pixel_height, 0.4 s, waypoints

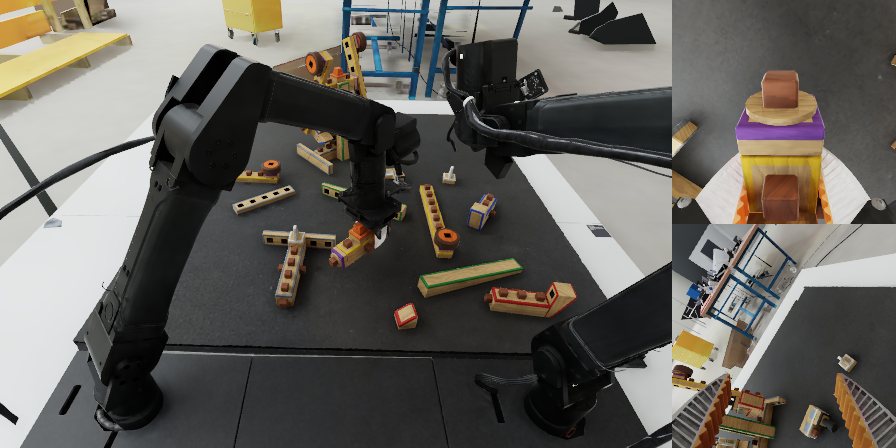R 256 252 616, 37 25 89, 51 75 -42, 63. L 70 464 519, 11 99 4, 63 -3 -77, 31. Camera 557, 0 64 77, 100 -1 0

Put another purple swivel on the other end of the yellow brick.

R481108305500500500501 L367253059493495510488
